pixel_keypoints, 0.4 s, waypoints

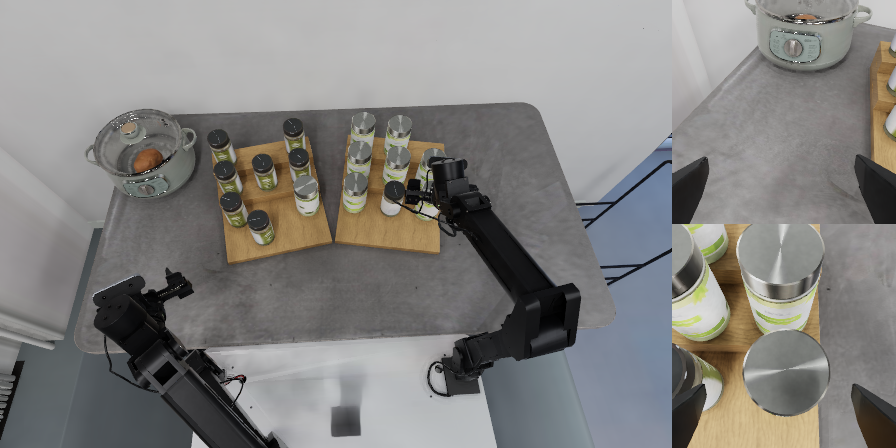R 252 -82 957, 7 -22 97, 99 10 -5, 86. L -386 119 776, -41 -45 80, 88 -42 22, 85. Camera 976, 0 -46 -89

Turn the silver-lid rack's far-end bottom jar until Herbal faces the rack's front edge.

R592456498579439507619472480 L313644500337571499289603501
